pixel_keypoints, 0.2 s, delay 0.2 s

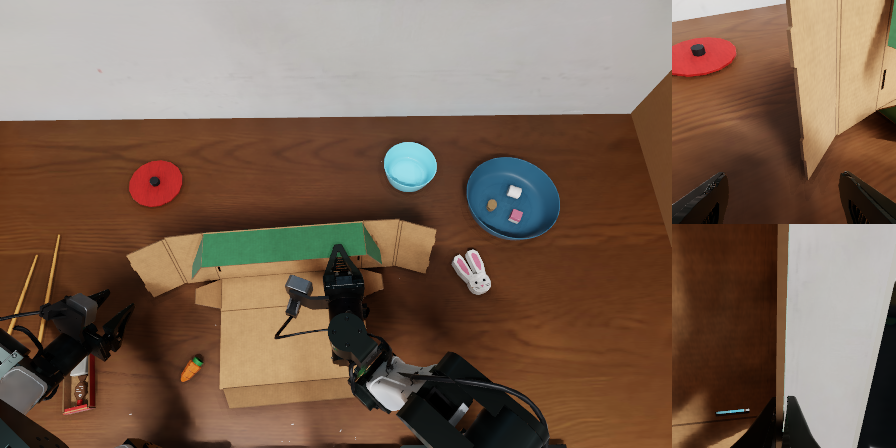R 7 50 792, -8 -88 47, -1 -47 -88, 3. L -407 147 820, 43 -61 66, 89 42 -19, 54. Camera 896, 1 -41 -91

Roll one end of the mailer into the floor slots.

R517646490513551489513545495 L229695500300632499267603501
